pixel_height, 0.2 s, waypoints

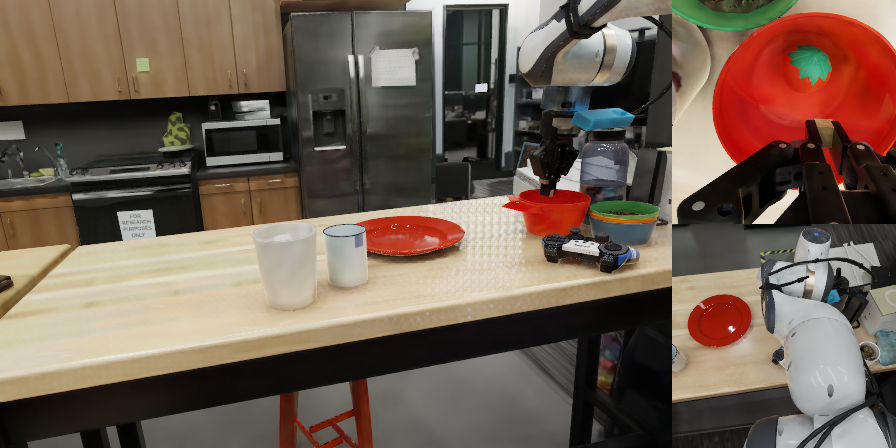R 437 221 960, -8 99 9, -88 -3 -48, 13. Camera 314, -2 27 96, 100 7 0

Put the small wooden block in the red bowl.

R544201064501500501487
